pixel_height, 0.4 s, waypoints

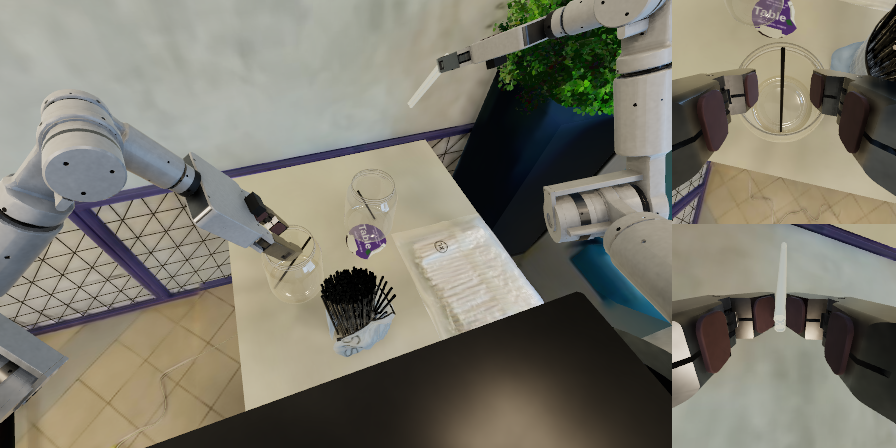R 287 421 854, -42 59 69, -85 0 -52, 18. L -113 617 419, 42 88 22, 45 1 -89, 68. Base. Head -19 55. Camera 820, 0 80 60, 100 0 0

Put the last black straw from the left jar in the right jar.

R444064399500500500499 L288241199500500500488 B500500500 E500499
